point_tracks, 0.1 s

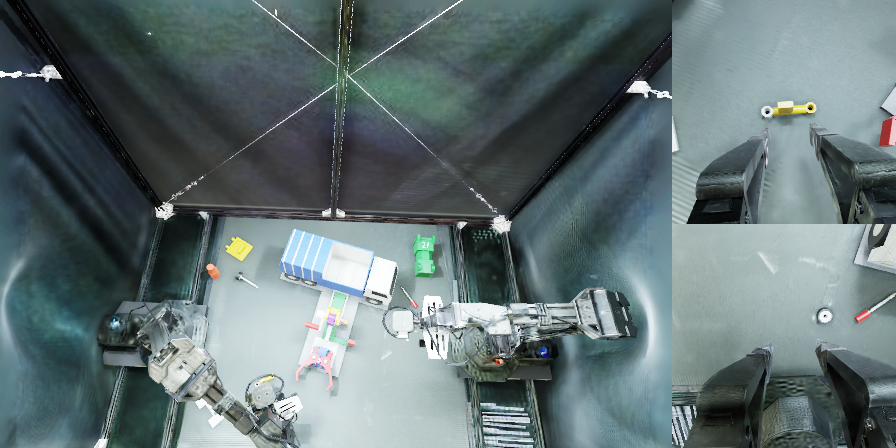R 224 293 1053, -21 43 88, 3 -90 44, 32. L -192 465 1100, -33 -28 90, 90 -38 21, 31. Camera 1257, 3 -44 -90
0: (440.6, 325.6, 0.948)
1: (421.4, 345.0, 1.042)
2: (420.2, 324.9, 1.065)
10: (274.8, 424.0, 0.992)
11: (275.1, 387.9, 1.106)
12: (257.7, 396.7, 1.095)

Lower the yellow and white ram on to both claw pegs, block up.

0: (440.6, 325.7, 0.948)
1: (421.5, 345.0, 1.042)
2: (420.3, 325.1, 1.065)
10: (275.6, 422.0, 0.996)
11: (274.2, 386.4, 1.109)
12: (256.9, 396.0, 1.097)
